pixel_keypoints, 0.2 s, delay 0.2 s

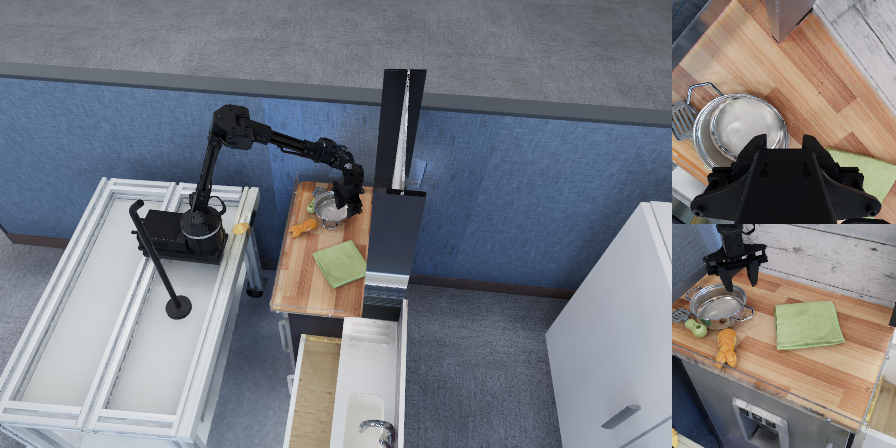R 25 -40 1263, 0 62 79, 65 60 -47, 32. Camera 1028, 0 -62 -78

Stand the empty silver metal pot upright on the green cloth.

R510436516503477513515492516
